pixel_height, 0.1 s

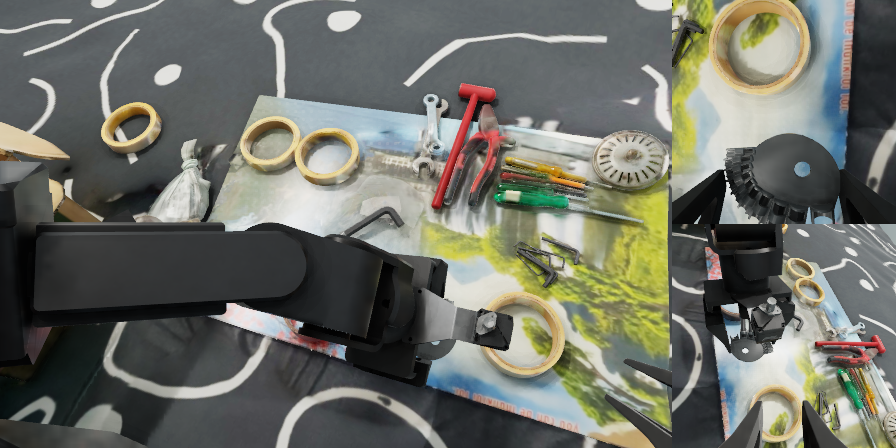R 140 318 40, -61 47 64, 53 -35 77, 22. L 24 463 125, 42 91 7, -27 20 -94, 65. Camera 554, -13 87 47, 99 15 0

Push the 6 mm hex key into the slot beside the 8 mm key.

R637391236500500500501 L427326078495483509460
